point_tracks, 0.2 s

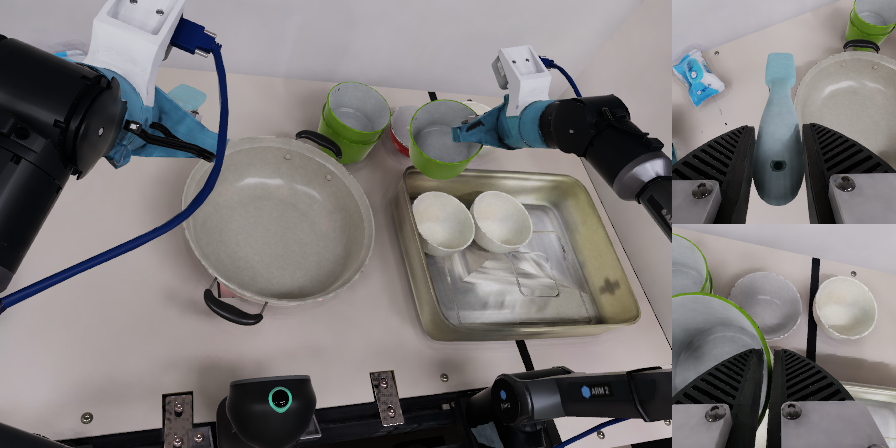R 211 -146 846, -28 -16 95, 95 -19 24, 6. L -175 -102 538, -7 -18 98, 93 35 13, 30. Camera 734, 30 -51 -80
0: (524.8, 125.9, 0.732)
1: (469.4, 127.5, 0.842)
2: (485.0, 124.9, 0.849)
10: (112.1, 115.5, 0.421)
11: (177.5, 126.6, 0.542)
12: (126.0, 106.8, 0.535)

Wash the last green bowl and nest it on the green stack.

0: (506.8, 120.9, 0.724)
1: (451.0, 122.3, 0.832)
2: (462.5, 118.6, 0.838)
10: (121.4, 124.7, 0.415)
11: (172.6, 129.5, 0.534)
12: (152.9, 119.6, 0.531)
